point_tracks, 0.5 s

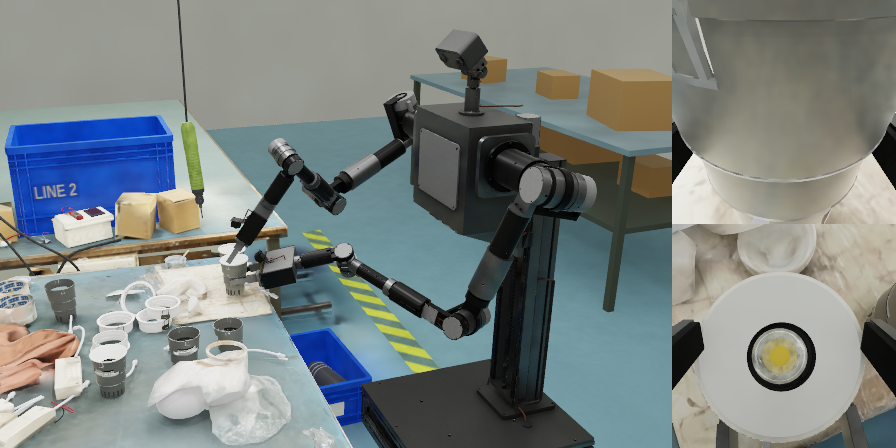R -265 77 1948, -55 76 35, 12 -34 93, 65. L -263 139 1969, -97 22 7, -1 -35 94, 60. Base. Head 8 40. Camera 870, 0 -94 -34
0: (258.0, 218.4, 1.906)
1: (230.1, 259.7, 1.908)
2: (238.2, 247.3, 1.987)
10: (280.2, 266.7, 1.960)
11: (237.9, 270.5, 2.006)
12: (234.4, 283.0, 1.931)
base: (0.000, 0.000, 0.000)
head: (0.142, 0.699)

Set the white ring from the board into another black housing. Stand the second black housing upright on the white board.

0: (259.0, 219.7, 1.916)
1: (232.7, 262.1, 1.909)
2: (236.2, 250.1, 1.987)
10: (280.3, 266.4, 1.960)
11: (237.8, 271.2, 2.001)
12: (234.8, 281.8, 1.937)
head: (0.141, 0.697)
